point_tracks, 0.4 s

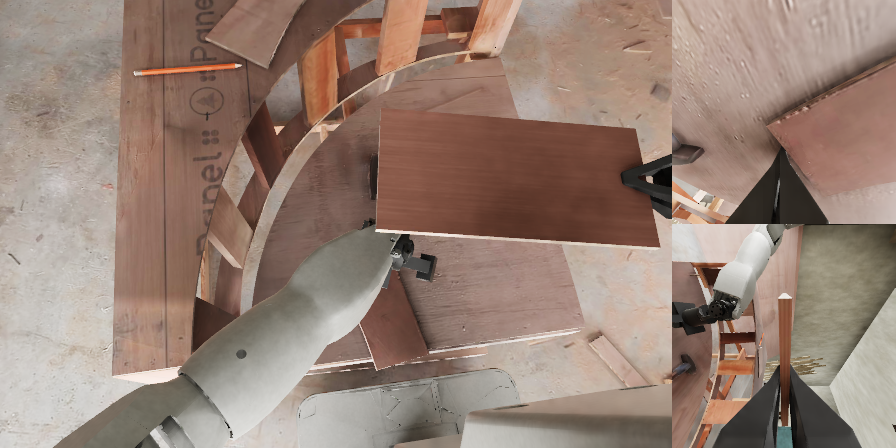R 319 -48 515, -100 -7 -3, 6 -36 -93, 8. L 64 65 882, -3 17 98, -25 95 -17, 0. Camera 618, 7 -36 -93
0: (735.7, 187.9, 0.519)
1: (621.0, 185.6, 0.528)
2: (637.4, 173.9, 0.502)
10: (377.9, 251.8, 0.764)
11: (369.2, 264.3, 0.880)
12: (371.8, 253.9, 0.884)

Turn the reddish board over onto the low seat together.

0: (735.7, 188.0, 0.519)
1: (623.2, 184.0, 0.525)
2: (634.8, 175.8, 0.506)
10: (381.5, 268.4, 0.746)
11: (371.7, 280.6, 0.861)
12: (374.3, 270.0, 0.865)
